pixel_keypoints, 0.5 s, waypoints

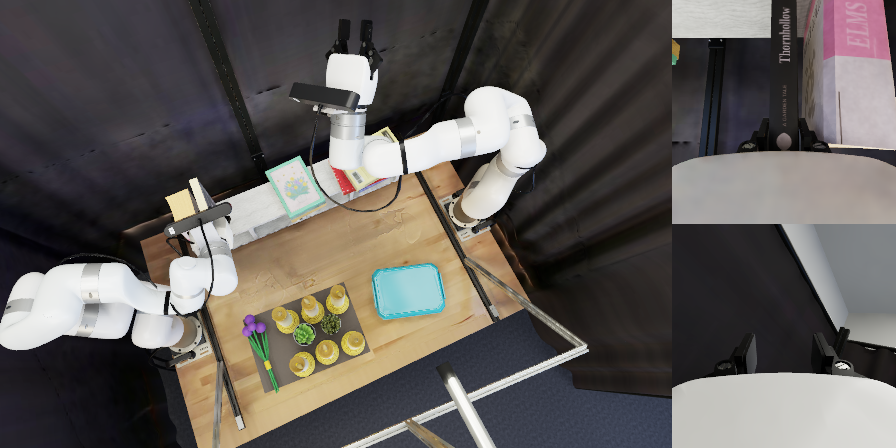R 40 -413 870, 6 -91 -40, 77 30 -56, 49. L -377 -28 1223, -35 -58 73, -91 38 -13, 24. Camera 1481, 0 -31 -95

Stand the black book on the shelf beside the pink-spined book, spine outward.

R515294500505203502534205498 L377524505369489506376485503
